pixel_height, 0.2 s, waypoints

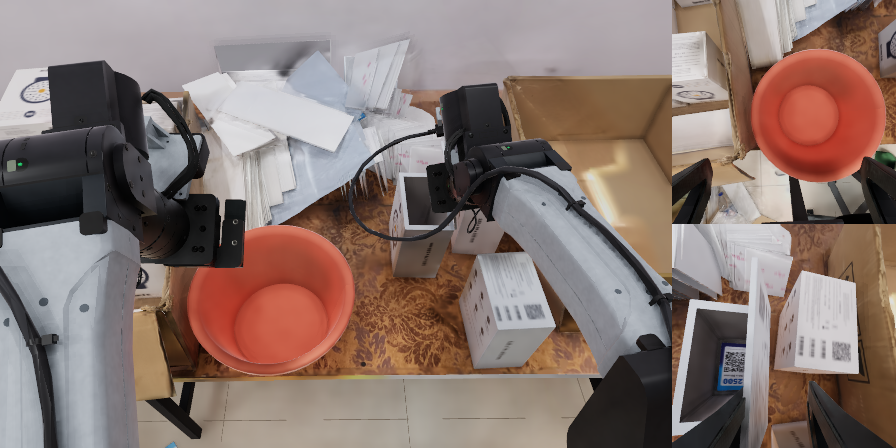R 190 502 449, 18 76 62, 97 -23 1, 37. L -161 406 282, 1 89 46, 100 -1 -2, 98. Camera 720, 0 80 60, 100 0 0

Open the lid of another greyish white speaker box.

R473183227505501499499 L191241315
